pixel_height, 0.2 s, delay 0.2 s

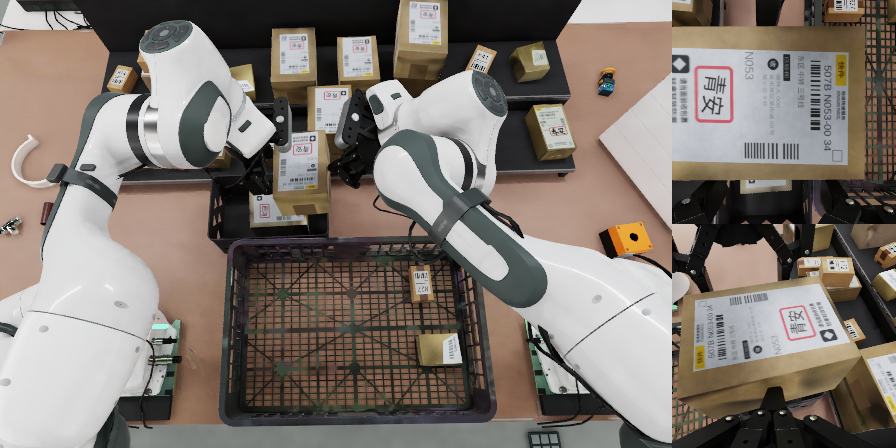R -7 709 378, -59 80 12, 20 0 98, 0. L -137 719 370, 21 98 -5, 4 -6 -100, 79. Camera 1040, -1 94 34, 100 1 0

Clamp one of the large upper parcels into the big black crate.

R329240343501480502501 L291241336509501491501
